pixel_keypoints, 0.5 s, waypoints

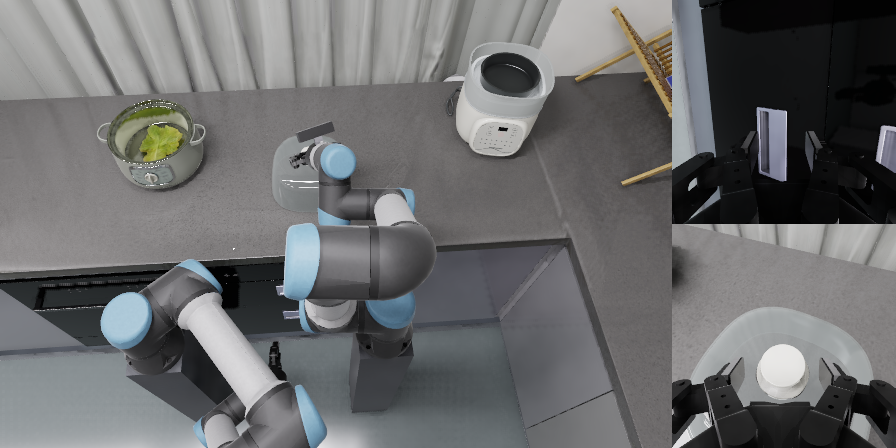R -72 -194 1350, -28 -20 94, 92 -35 20, 67. L -196 420 1615, -5 -49 87, -4 -87 -50, 42. Camera 1917, 0 -51 -86

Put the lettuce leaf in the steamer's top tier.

R445363453426377462460366460 L439731500440677498442702501
